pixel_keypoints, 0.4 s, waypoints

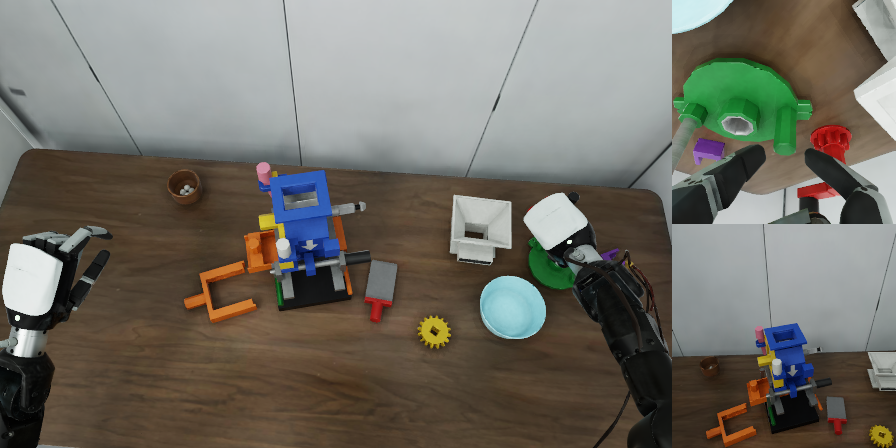R 402 27 1038, 43 14 89, -59 -70 40, 29, tips -4 132 181, -6 178 177, -16 123 108, -30 128 112, -51 130 118. L -350 32 827, 51 -30 81, 31 -81 -49, 20, tips 45 142 167, 43 180 163, 39 129 100, 54 131 101, 76 130 103. Camera 1005, 0 -44 -90

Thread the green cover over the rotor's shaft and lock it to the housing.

R701513516712531519704520508t503505498i501493498m500500500 L196575500273514498270549501t500501500i500499500
